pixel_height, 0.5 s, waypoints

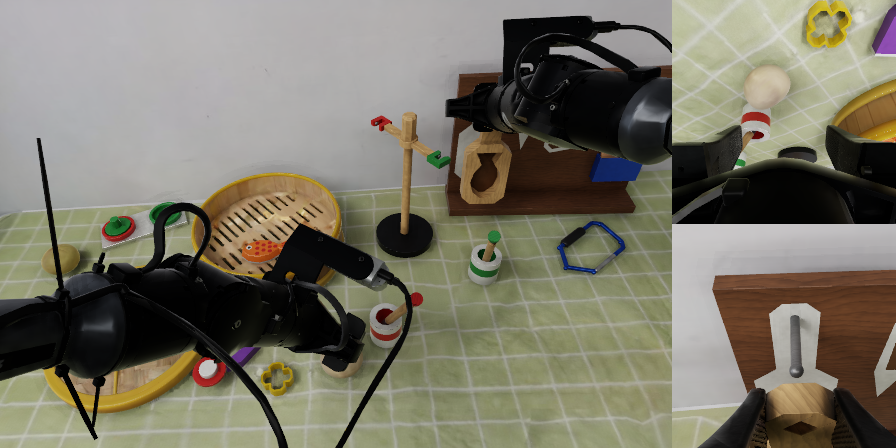R 183 335 542, 5 54 84, 100 0 -6, 26. L -41 454 310, 34 81 47, -81 0 58, 76. Camera 539, -5 70 71, 100 7 0

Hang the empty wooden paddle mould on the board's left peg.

R494102205500501500489 L326322083500500500501
